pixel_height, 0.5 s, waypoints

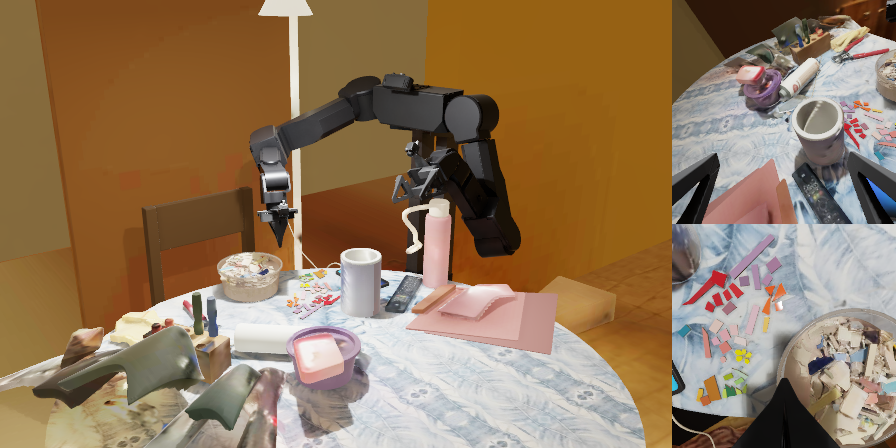R -151 670 1687, 8 95 -29, -96 0 -27, 0. L 187 527 1645, -62 39 -68, -61 31 73, 99. Camera 811, 0 34 94, 100 0 0

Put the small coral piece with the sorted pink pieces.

R277244137501519500512
